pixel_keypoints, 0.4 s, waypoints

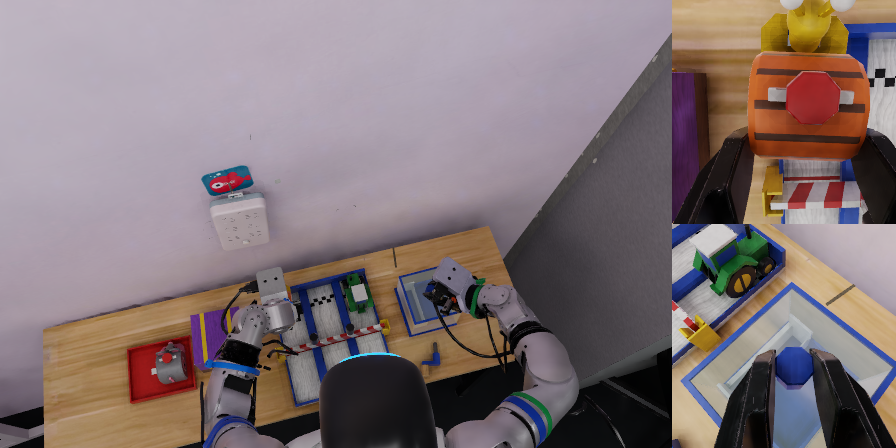R 187 130 1111, -64 -4 77, 51 -77 38, 20. L -109 180 1120, -6 13 99, 97 -23 9, 51. Camera 1159, -1 -44 -90

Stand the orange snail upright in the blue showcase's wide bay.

R646598467591591471595578465 L444636498454630497440636500
